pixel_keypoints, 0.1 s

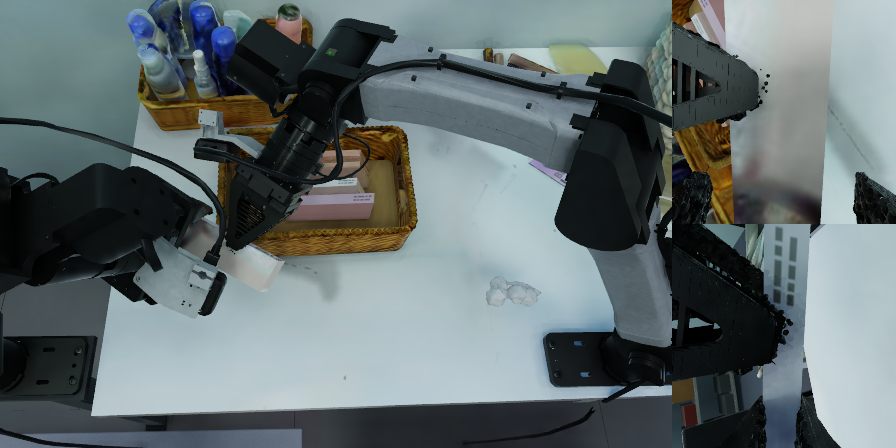R -108 16 596, -54 81 23, 17 -16 97, 16. L -163 13 591, 36 -3 93, -45 87 21, 71. Camera 716, 3 -41 -91

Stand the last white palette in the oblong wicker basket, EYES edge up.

R468386498412526514420517503 L226539440302599447328472466
